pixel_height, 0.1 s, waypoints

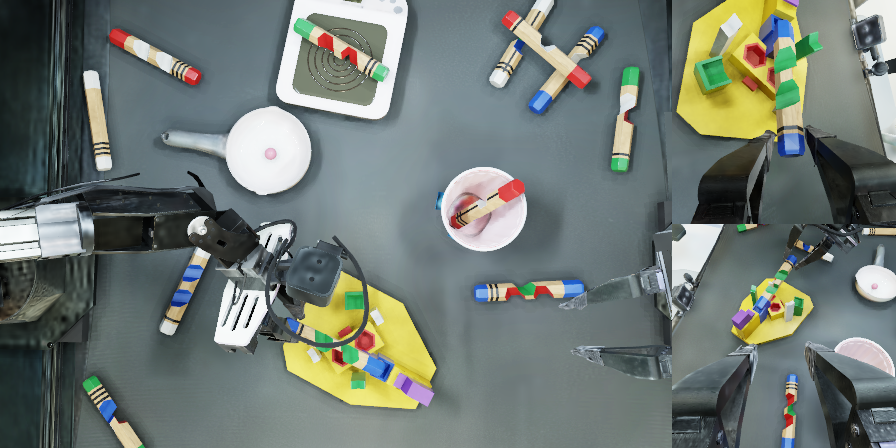R 192 603 -55, -84 53 -15, -17 0 98, 35. L -93 764 -69, 40 75 -54, -25 -47 -84, 22. Camera 863, -5 100 7, 100 6 0

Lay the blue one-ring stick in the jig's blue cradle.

R577328259500500500501 L300327101501500499478
